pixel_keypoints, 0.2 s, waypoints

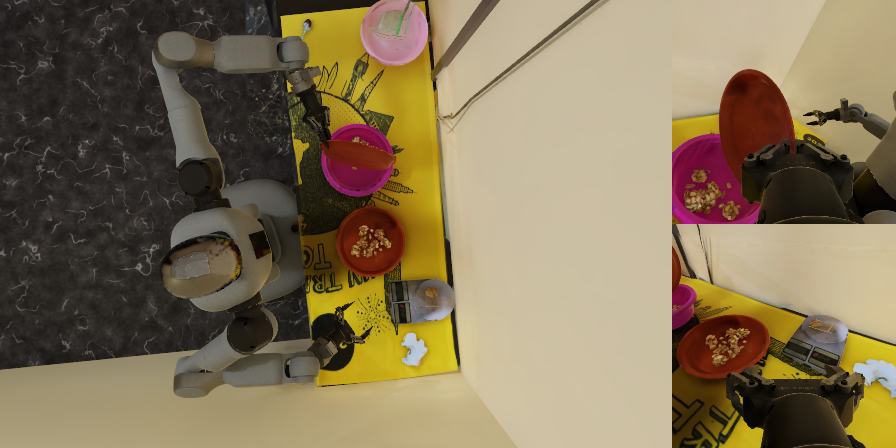R 95 304 1874, 67 -47 58, 58 82 0, 102. L -21 -245 1728, 39 89 26, -76 46 -46, 9. Camera 1994, 0 3 -100

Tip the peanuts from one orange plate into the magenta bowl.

L474321486488376495493372491
